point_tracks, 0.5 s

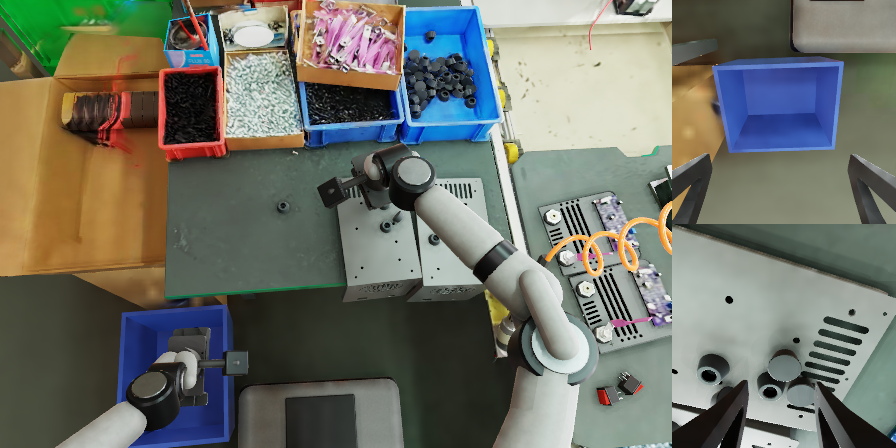R 72 -54 919, -4 33 94, -38 -88 29, 41. L -268 279 917, -3 33 94, 5 94 -33, 89. Base. Camera 907, 5 -32 -94
0: (380.8, 169.0, 0.806)
1: (379.2, 209.9, 0.910)
2: (366.7, 182.9, 0.928)
10: (180.6, 364.5, 0.804)
11: (196.6, 397.6, 0.899)
12: (199.4, 338.8, 0.935)
base: (0.000, 0.000, 0.000)

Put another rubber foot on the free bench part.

0: (378.7, 170.2, 0.812)
1: (377.1, 210.1, 0.917)
2: (364.2, 182.4, 0.934)
